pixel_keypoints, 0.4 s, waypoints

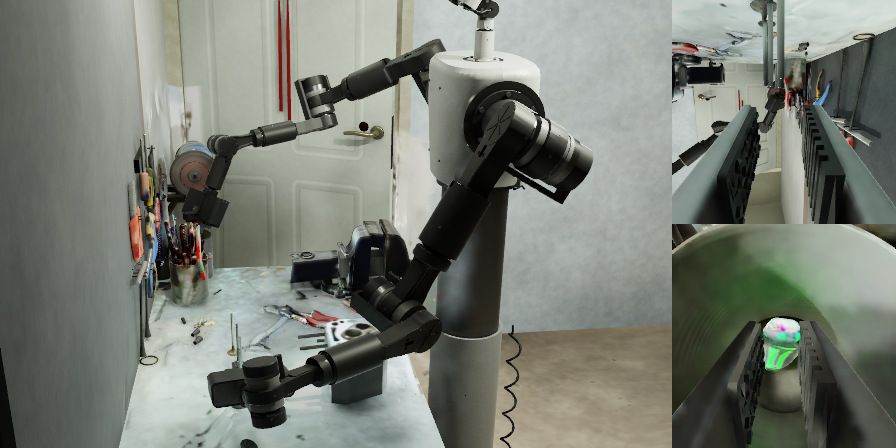R -401 48 2218, -36 93 -3, -69 -24 68, 16. L -182 278 1537, -27 -9 96, -96 10 -26, 20. Camera 909, 0 -94 -34

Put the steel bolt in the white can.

R372467500362530498352523502 L417744501395720501418714502
